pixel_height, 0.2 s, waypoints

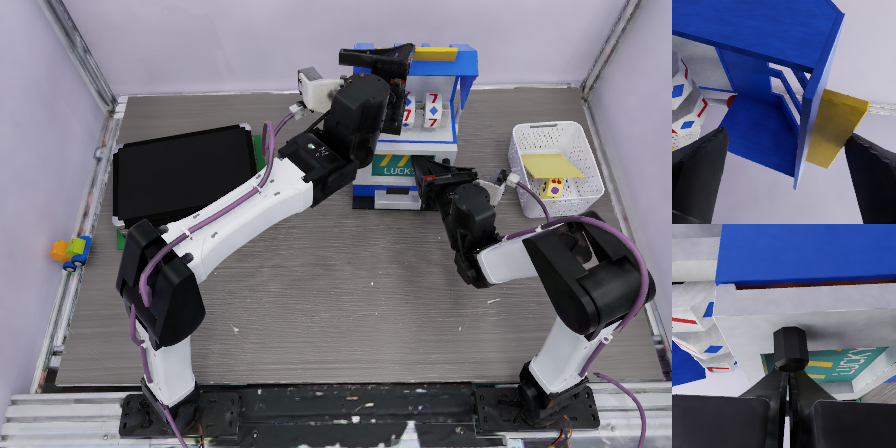R 137 807 593, -15 10 98, 1 100 -10, 0. L 85 604 608, 22 18 96, 2 -98 18, 86. Camera 970, -2 87 49, 100 2 0

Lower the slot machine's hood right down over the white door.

L400078359498499502499
